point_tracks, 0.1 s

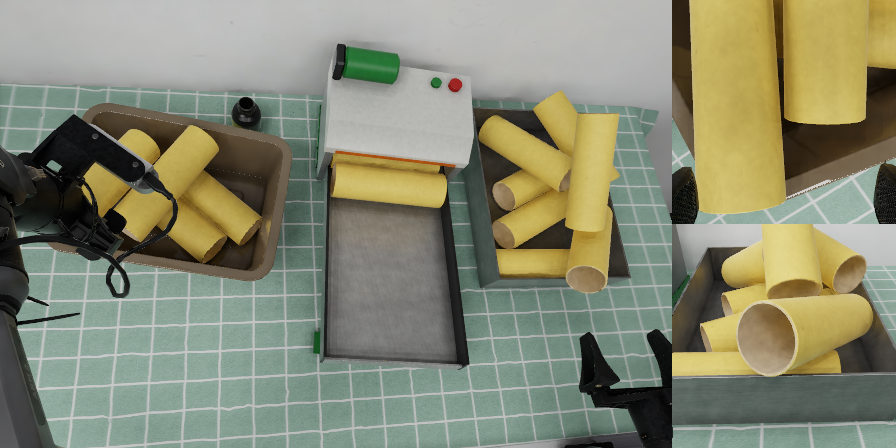R 392 160 647, -8 -82 57, 99 1 16, 100. L -291 -15 547, -14 6 99, 81 58 8, 74. Camera 733, 17 -32 -93
0: (667.1, 436.9, 0.579)
1: (584.8, 343.3, 0.638)
2: (663.7, 340.9, 0.656)
10: (30.7, 199.3, 0.429)
11: (117.2, 234.5, 0.551)
12: (47.3, 186.7, 0.544)

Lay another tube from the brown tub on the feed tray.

0: (667.1, 436.8, 0.579)
1: (584.9, 343.2, 0.638)
2: (663.9, 340.8, 0.656)
10: (10.8, 198.1, 0.426)
11: (100.5, 232.1, 0.549)
12: (27.0, 185.6, 0.539)
